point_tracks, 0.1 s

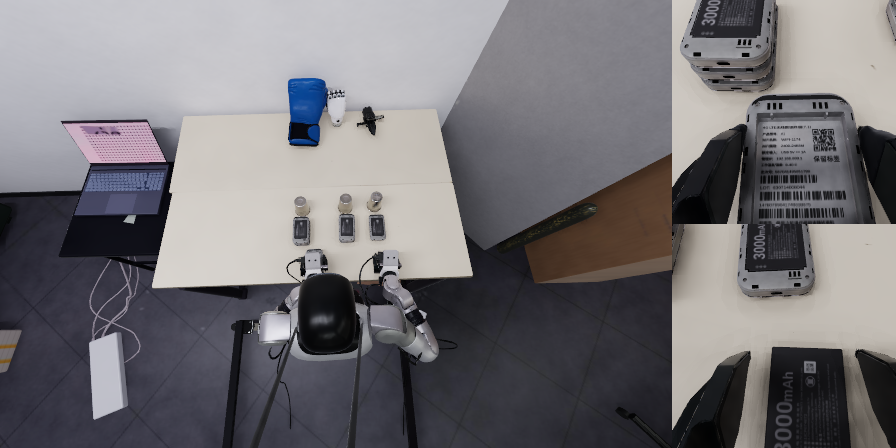R 182 118 996, 0 -55 83, 100 1 1, 61. L -80 123 984, -5 -56 83, 100 -5 3, 63. Camera 1006, 0 -35 -94
0: (390.0, 278.4, 0.896)
1: (373.7, 255.3, 0.996)
2: (395.4, 255.4, 0.997)
10: (313.8, 281.1, 0.884)
11: (325.5, 256.6, 0.985)
12: (303.2, 257.9, 0.983)

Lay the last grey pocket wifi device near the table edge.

0: (390.0, 278.4, 0.896)
1: (373.9, 255.3, 0.996)
2: (395.3, 255.4, 0.997)
10: (322.9, 279.3, 0.889)
11: (332.8, 255.4, 0.989)
12: (313.6, 256.3, 0.989)
